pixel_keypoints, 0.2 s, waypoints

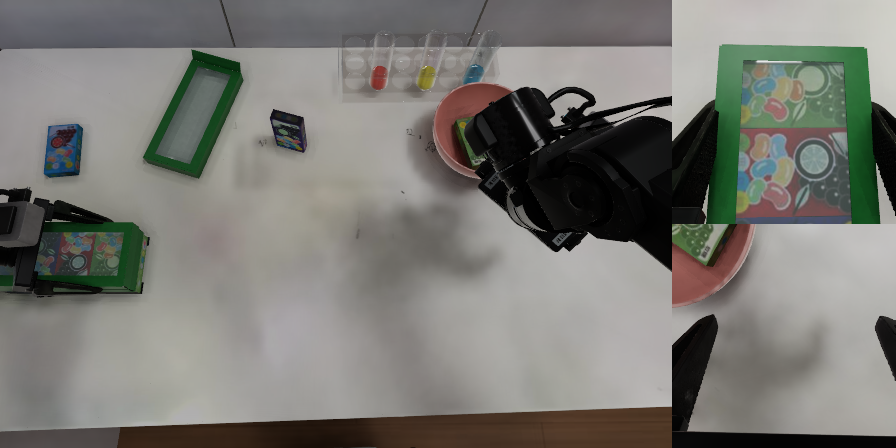R 229 -26 541, 25 -3 97, 73 67 -17, 98. L -315 40 576, 79 20 58, 0 95 -32, 86. Camera 622, 0 -31 -95

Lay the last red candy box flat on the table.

R724396587727356537759488528 L148521496255600499267488493
